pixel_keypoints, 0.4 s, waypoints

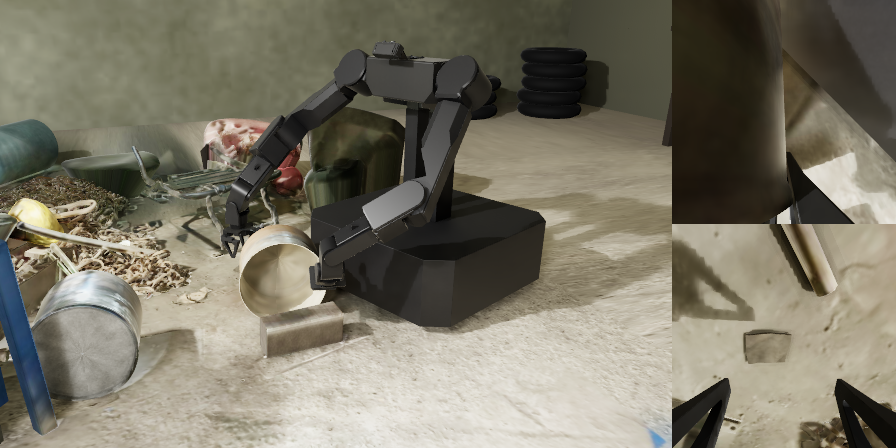R -342 94 2138, -1 94 34, -39 31 -87, 80. L -35 178 1815, -12 32 94, 99 -5 14, 6. Base. Camera 906, 0 -94 -34

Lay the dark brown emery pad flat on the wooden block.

R404507519414545519395561518 L493573500492588500486588500 B500500500
